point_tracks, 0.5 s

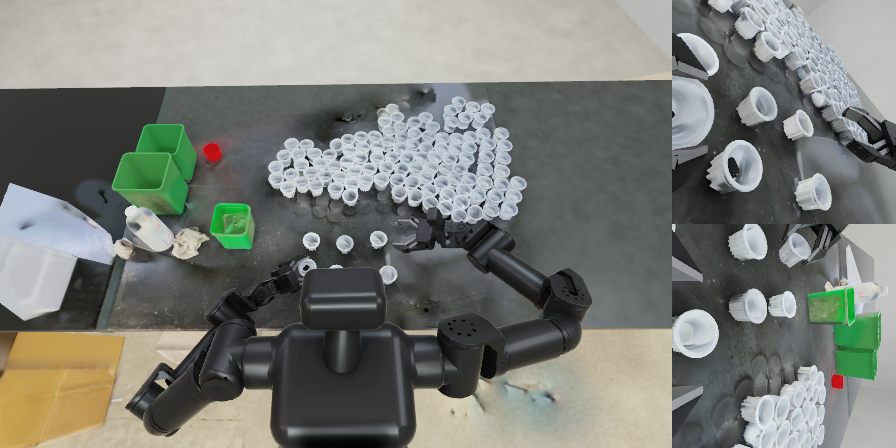R 200 32 1198, -87 -1 50, 26 -86 43, 81. L -88 139 1179, 70 -33 64, 43 90 0, 54. Camera 1195, -2 -46 -89
0: (433.6, 234.8, 1.138)
1: (394.0, 247.5, 1.176)
2: (399.9, 220.6, 1.220)
10: (279.2, 283.0, 1.102)
11: (313.7, 277.4, 1.179)
12: (303.9, 256.7, 1.179)

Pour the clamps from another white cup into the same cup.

0: (433.6, 234.8, 1.139)
1: (393.9, 247.7, 1.176)
2: (399.9, 220.4, 1.220)
10: (285.9, 278.1, 1.089)
11: (317.5, 271.3, 1.174)
12: (313.7, 253.1, 1.155)
